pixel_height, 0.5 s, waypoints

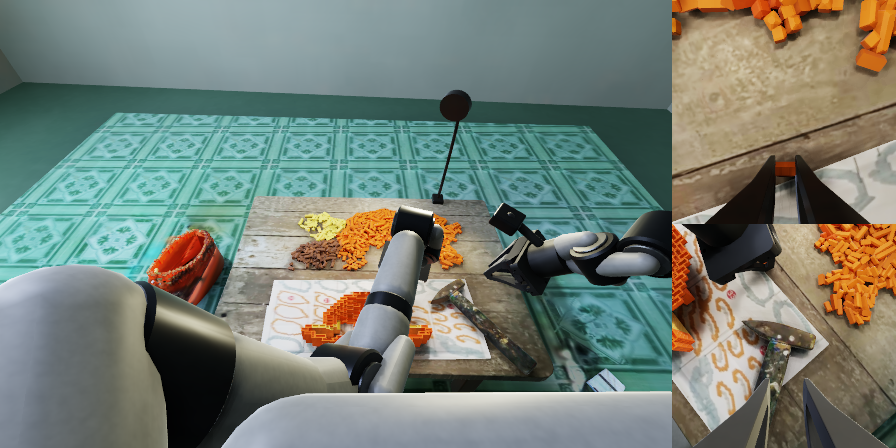R 286 506 371, -45 81 38, 65 0 76, 20. L 147 626 452, 12 95 29, 94 -1 -35, 12. Base. Camera 641, -1 71 70, 100 1 0

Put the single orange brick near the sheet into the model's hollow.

R493271135500500500501 L404271023501500500499 B500500500
